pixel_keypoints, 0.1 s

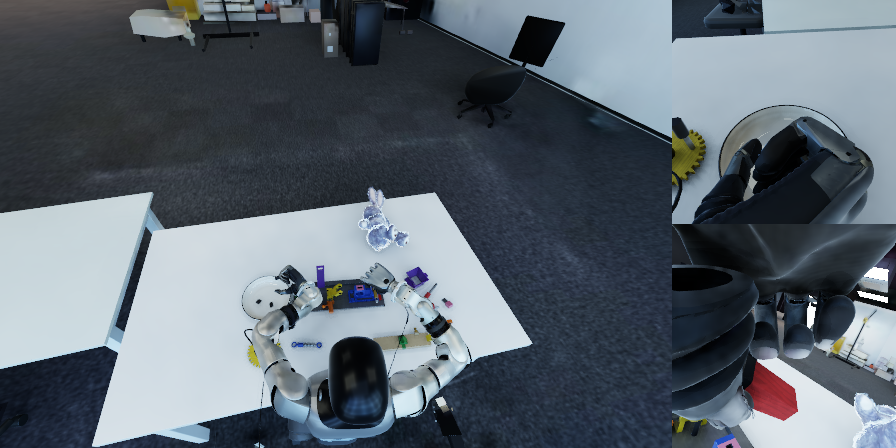R 113 197 946, -19 37 91, 79 61 -8, 18, tips 7 -81 133, 6 -112 132, 13 -77 86, 27 -80 86, 39 -82 70. L -209 214 998, -91 37 21, -14 -73 67, 42, tips 6 66 136, 2 121 134, 10 78 85, 25 81 82, 38 84 71. Camera 1011, 2 -66 -75

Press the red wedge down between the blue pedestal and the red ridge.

R564556529545572513548579511t500500500r500500500 L471573500442577504442604496t500501500i500500500m500500500l500500500
